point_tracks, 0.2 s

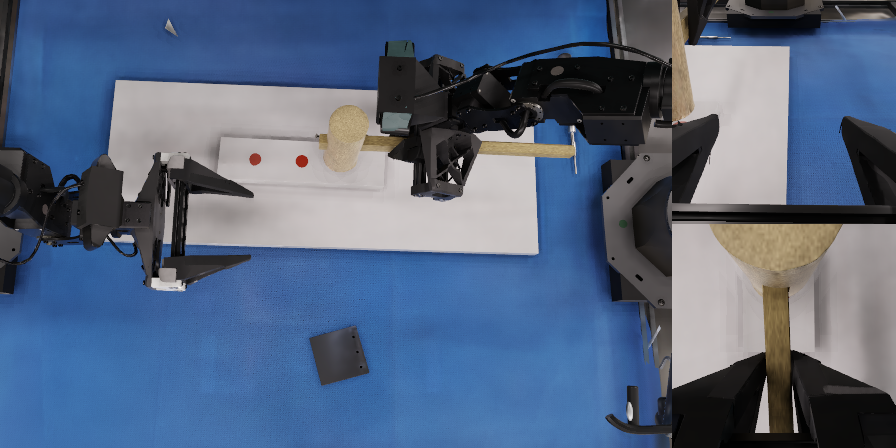R 70 -92 718, -53 13 84, 5 -98 19, 10. L -106 2 682, 100 4 8, -2 98 -20, 65. Camera 794, 4 -21 -98
0: (466.2, 118.2, 0.617)
1: (394.3, 158.7, 0.715)
2: (395.1, 134.4, 0.721)
10: (132.7, 221.2, 0.672)
11: (239.7, 263.1, 0.673)
12: (243.7, 188.7, 0.691)

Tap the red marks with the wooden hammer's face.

0: (470.9, 122.6, 0.630)
1: (399.8, 158.0, 0.729)
2: (400.4, 142.1, 0.733)
10: (132.6, 221.2, 0.672)
11: (239.6, 263.2, 0.673)
12: (243.7, 188.5, 0.690)
